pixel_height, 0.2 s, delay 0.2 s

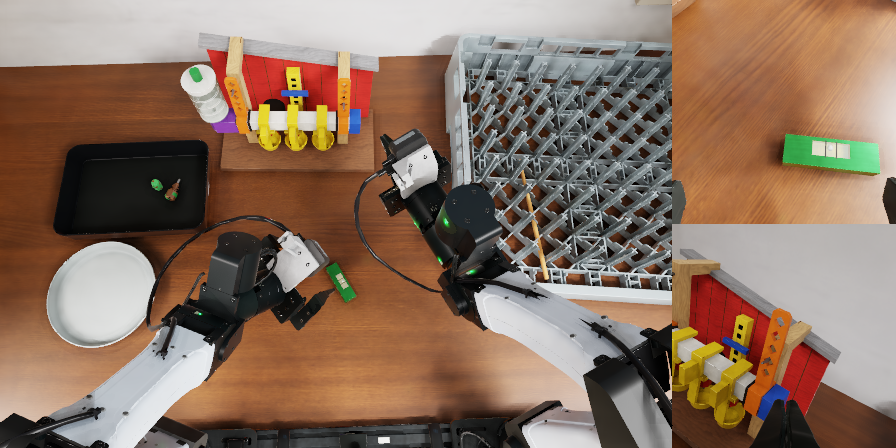R 75 570 348, -45 5 89, 86 -25 45, 3. L -42 722 199, 61 65 46, 60 0 -80, 94. Camera 792, 0 93 36, 100 0 0

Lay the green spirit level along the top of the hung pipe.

R387144222500500500499 L319283060500511499501
